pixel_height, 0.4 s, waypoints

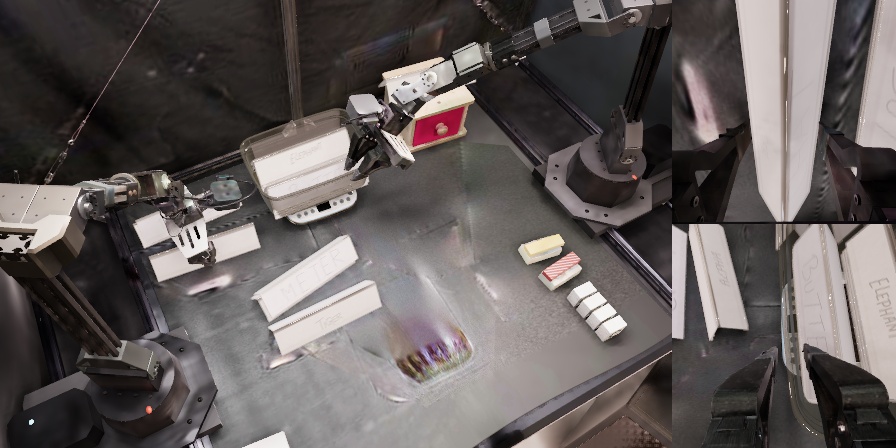R 30 811 676, -64 71 -30, -42 1 91, 20. L -252 909 569, 17 98 7, -39 0 92, 56. Camera 928, 0 82 57, 100 0 0

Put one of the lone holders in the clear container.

R353172117501499500480 L205248019500500500458
